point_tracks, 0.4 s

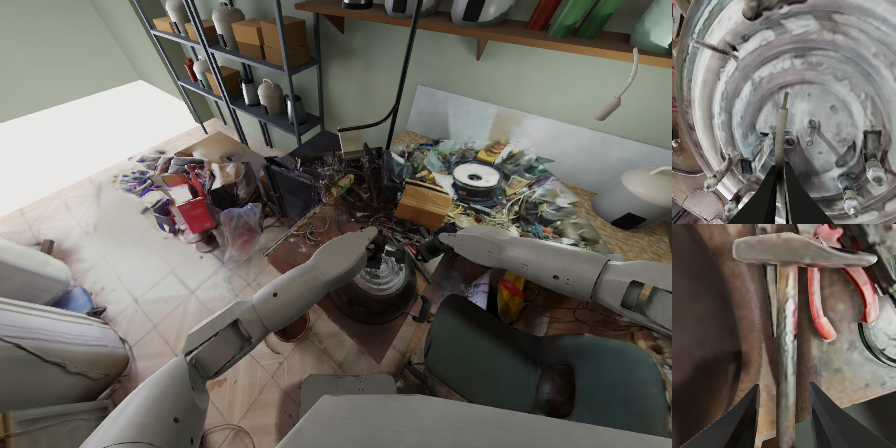R 349 135 869, -14 48 87, 90 -30 31, 34. L 126 124 749, 15 40 90, -18 91 -37, 6. Base. Head 0 54. Camera 837, -1 -59 -80
0: (437.0, 245.3, 0.765)
1: (415.7, 259.2, 0.861)
2: (425.9, 254.5, 0.878)
10: (371.4, 249.1, 0.641)
11: (371.0, 262.5, 0.745)
12: (371.9, 255.5, 0.754)
base: (0.000, 0.000, 0.000)
head: (0.000, 0.940)

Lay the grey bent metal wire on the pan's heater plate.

0: (436.9, 245.0, 0.768)
1: (415.7, 258.7, 0.863)
2: (425.9, 254.1, 0.880)
10: (371.5, 249.1, 0.641)
11: (370.9, 264.2, 0.742)
12: (372.1, 254.1, 0.756)
